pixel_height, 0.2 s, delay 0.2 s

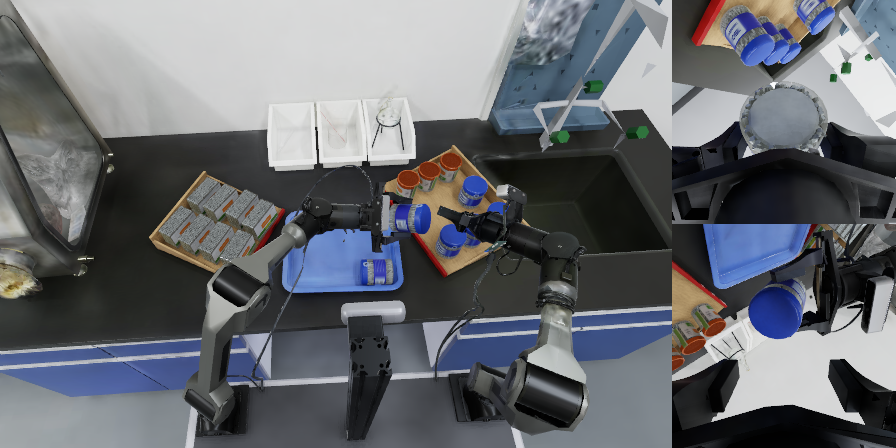R 253 723 499, -63 40 66, -70 -66 -27, 83. L 157 801 546, 94 29 16, 5 -61 79, 67. Camera 1032, -1 83 55, 100 1 0

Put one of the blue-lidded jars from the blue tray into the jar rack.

R453218309498498506501 L408208261490504485484
